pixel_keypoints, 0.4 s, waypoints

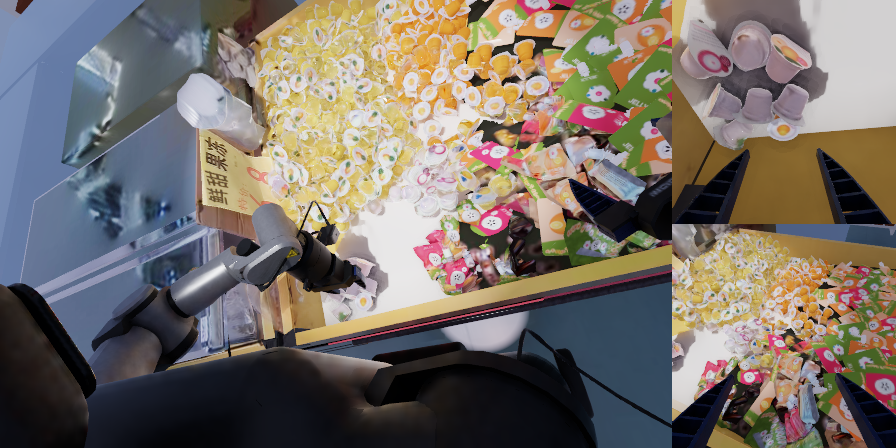R 336 -78 412, -11 -46 88, 74 -62 -24, 102. L 32 156 829, 51 47 72, 86 -26 -44, 67. Camera 853, -49 -25 -84

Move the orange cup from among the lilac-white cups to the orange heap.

L494589526535608528507612526
